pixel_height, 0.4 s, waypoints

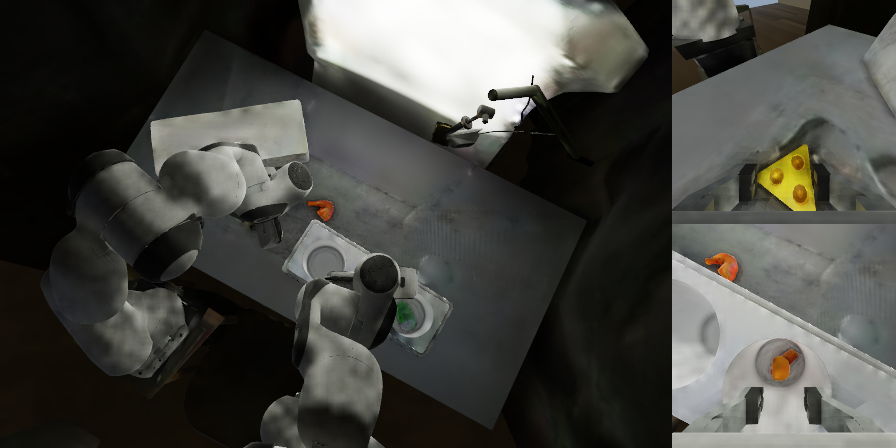R 80 1192 76, 1 100 -1, 100 -1 -7, 34. L -224 1324 264, -52 84 -16, -29 0 96, 44. Camera 1340, 0 98 18, 100 0 0

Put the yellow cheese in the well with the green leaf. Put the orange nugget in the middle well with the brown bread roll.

R388280232497537503503 L246210104501509497495
